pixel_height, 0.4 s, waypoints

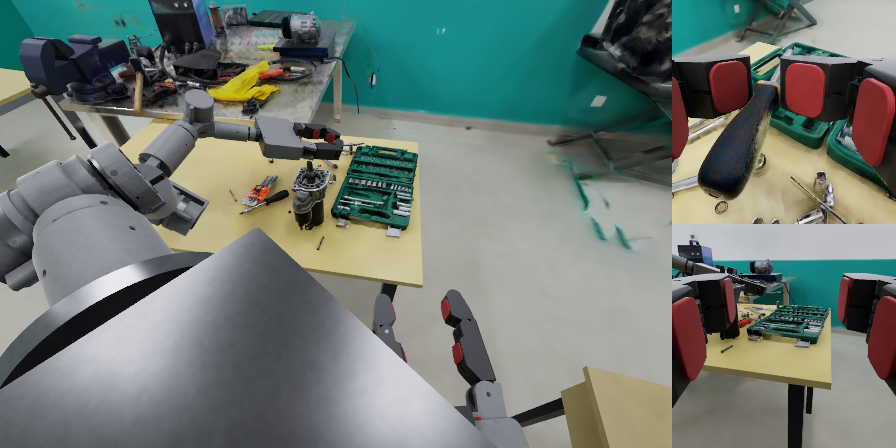R 138 472 233, -6 -3 100, 100 1 6, 106. L 22 561 863, 88 34 32, 33 4 -94, 2. Base. Head 46 48. Camera 677, 0 75 67, 100 0 0

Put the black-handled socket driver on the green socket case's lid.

R416304205500500500499 L383146096499500500498 B500500500 E500500
